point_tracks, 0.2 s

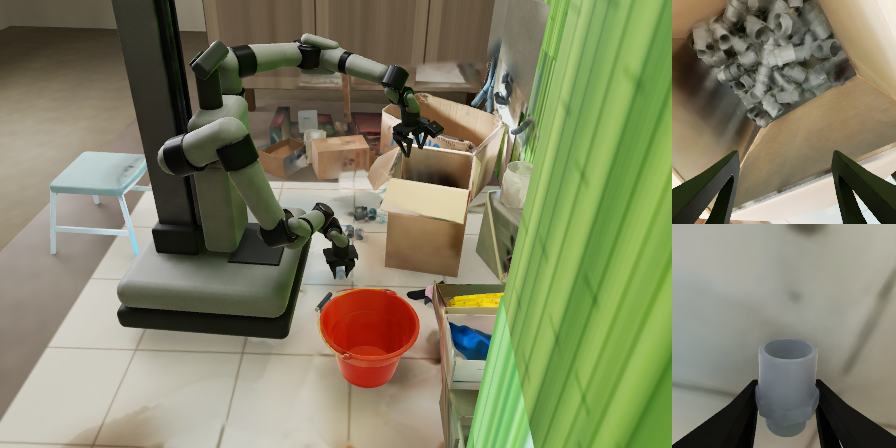R 14 164 1784, 0 82 57, 98 -12 18, 35. L 239 -229 1699, 16 81 56, -73 48 -49, 59. Camera 1165, 0 -83 -56
0: (340.7, 245.0, 1.716)
1: (332.1, 275.9, 1.779)
2: (348.7, 273.5, 1.789)
10: (410.4, 113.8, 1.632)
11: (405.0, 155.2, 1.680)
12: (422.0, 144.7, 1.718)

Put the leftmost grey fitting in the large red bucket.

0: (340.7, 245.0, 1.716)
1: (337.4, 275.2, 1.782)
2: (343.4, 274.3, 1.786)
10: (411.2, 112.3, 1.628)
11: (406.6, 153.8, 1.676)
12: (423.6, 142.9, 1.714)
